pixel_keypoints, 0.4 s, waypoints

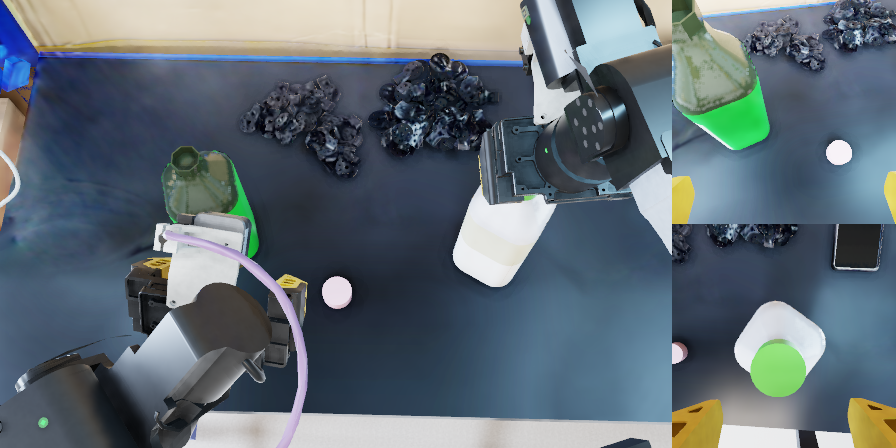R 181 -46 616, 3 8 100, 100 -8 -2, 59. L -96 49 644, 16 -46 87, 98 15 -10, 93. Camera 815, -4 -37 -93

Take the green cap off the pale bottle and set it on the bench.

R727399569648437556729428556 L351703499458595499335565500
